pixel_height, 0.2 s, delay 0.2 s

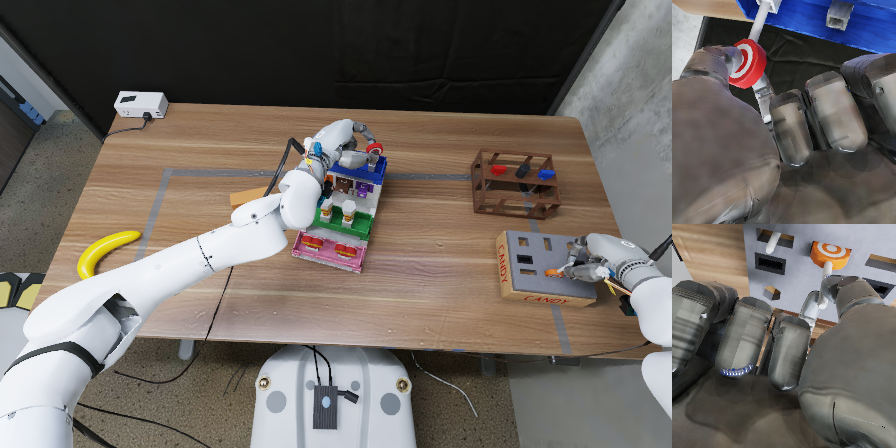R 500 718 278, 0 100 0, -60 0 -80, 4, tips -55 -157 225, -55 -168 225, -28 -145 132, -7 -147 129, 13 -153 122. L 90 617 507, 67 72 18, -25 -1 97, 8, tips -62 158 214, -63 176 216, -33 152 123, -12 153 120, 8 159 113. Camera 848, 0 89 46, 100 0 0

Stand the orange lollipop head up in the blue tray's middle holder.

R545248170498501530496t500500500i500500500m500500500 L375150229500500500519t496493503i498506502
